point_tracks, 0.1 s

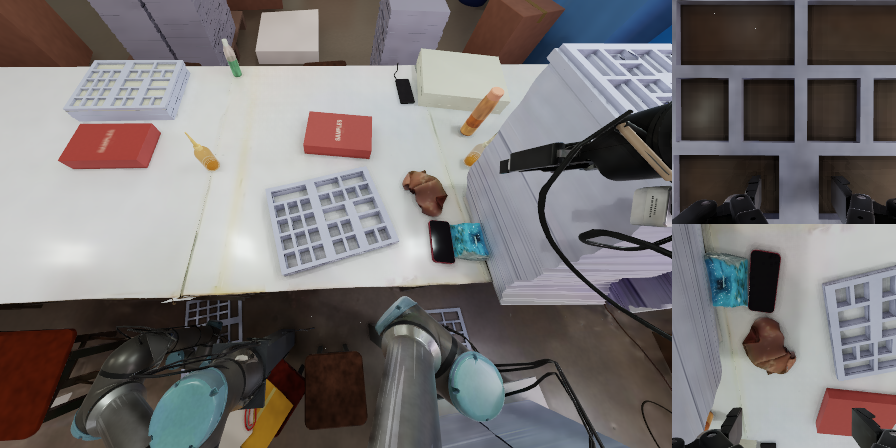R 338 -102 351, -3 -11 99, -100 3 -3, 87. L -758 745 1202, -4 38 93, 20 91 -36, 60. Camera 1436, 3 -38 -92
0: (627.0, 148.4, 0.232)
1: (555.6, 166.0, 0.353)
2: (496.7, 167.6, 0.350)
10: (199.4, 351.0, 1.091)
11: (211.1, 354.3, 1.187)
12: (211.4, 339.3, 1.216)

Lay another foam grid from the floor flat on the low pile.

0: (627.0, 148.4, 0.232)
1: (555.7, 166.0, 0.353)
2: (496.7, 167.6, 0.350)
10: (199.8, 351.0, 1.094)
11: (211.5, 353.9, 1.191)
12: (211.9, 339.8, 1.219)
